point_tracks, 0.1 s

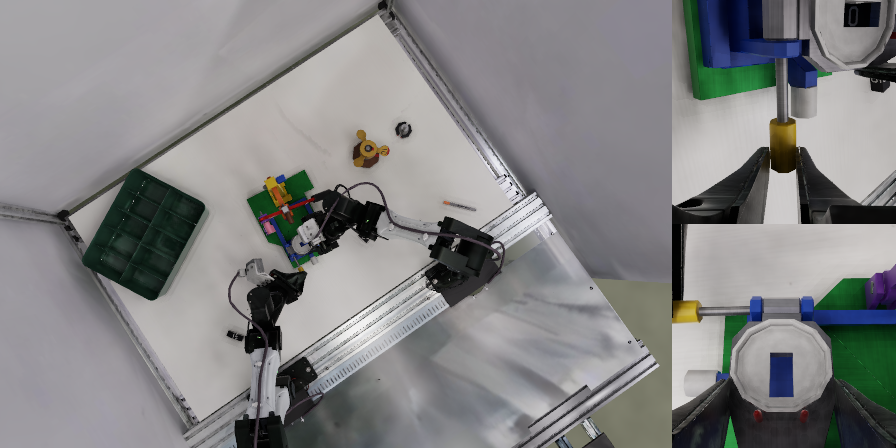R -76 45 1338, -79 44 43, -46 -88 6, 58. L -101 139 1346, 29 -69 66, 62 -39 -68, 13. Camera 1425, 0 -8 -100
0: (343.1, 221.0, 1.287)
1: (314.9, 253.3, 1.335)
2: (301.7, 228.0, 1.340)
10: (283.7, 310.1, 1.267)
11: (302.9, 272.8, 1.335)
12: (296.0, 276.6, 1.358)

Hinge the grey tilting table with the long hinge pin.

0: (343.2, 221.0, 1.287)
1: (311.4, 246.6, 1.337)
2: (305.2, 234.7, 1.339)
10: (282.3, 307.7, 1.267)
11: (301.1, 271.5, 1.338)
12: (297.0, 273.6, 1.352)
